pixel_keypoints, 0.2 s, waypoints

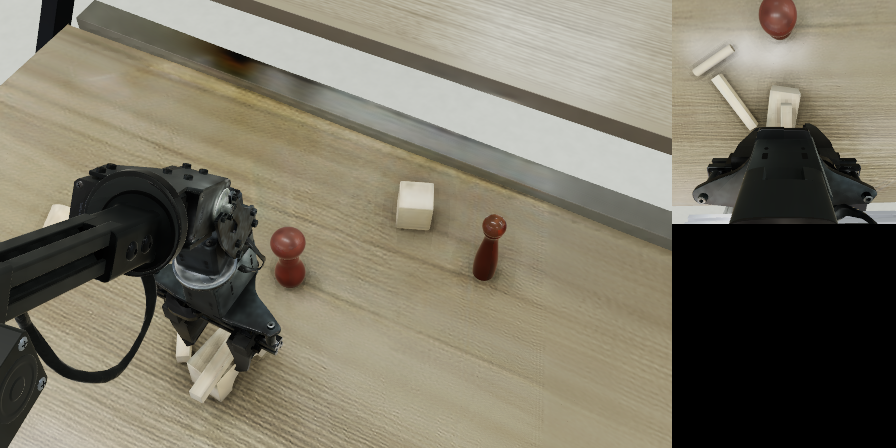R -82 80 610, 0 59 80, 88 39 -28, 33. Camera 593, 0 -60 -80

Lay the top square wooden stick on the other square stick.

R369536511359660507415704509
